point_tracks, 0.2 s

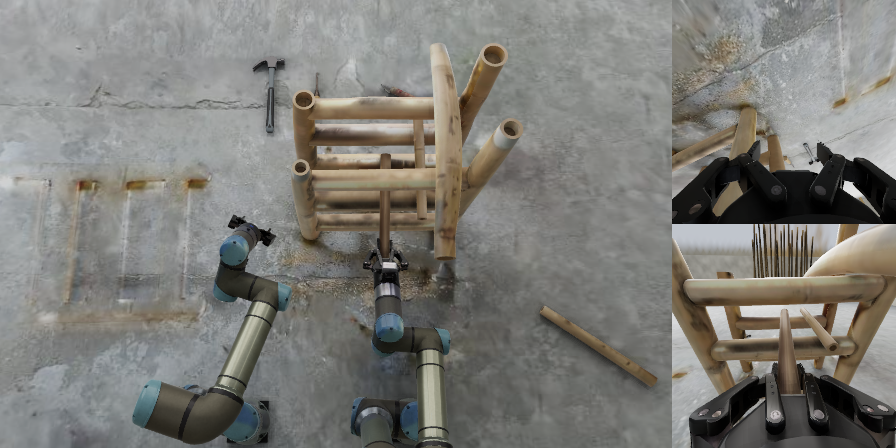R 148 63 1832, 1 -75 66, 100 3 1, 33. L -259 3 1944, 7 -25 97, -89 -45 -5, 88. Camera 2158, 1 -31 -95
0: (386.1, 276.1, 1.753)
1: (375.9, 244.3, 1.832)
2: (393.1, 244.7, 1.833)
10: (248.4, 234.5, 1.828)
11: (241.5, 217.4, 1.941)
12: (271.2, 232.3, 1.946)

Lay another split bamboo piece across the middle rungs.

0: (388.5, 256.2, 1.771)
1: (382.7, 225.4, 1.849)
2: (389.2, 225.4, 1.850)
10: (248.5, 234.5, 1.828)
11: (241.5, 217.4, 1.941)
12: (271.2, 232.3, 1.946)
